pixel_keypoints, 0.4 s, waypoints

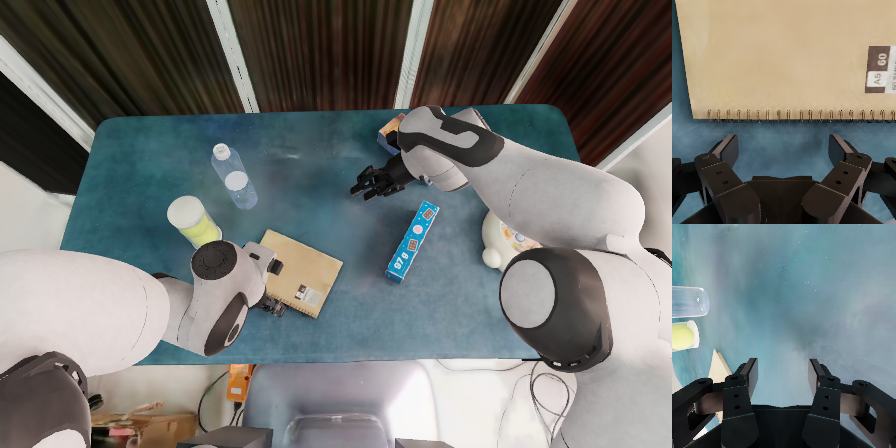R 69 -81 931, -69 39 61, 71 19 68, 45. L -180 187 856, 2 40 91, 90 38 -19, 80. Camera 869, -2 -41 -91

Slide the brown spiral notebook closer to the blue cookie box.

R564420500517448498536458503 L415587514444622510410592512
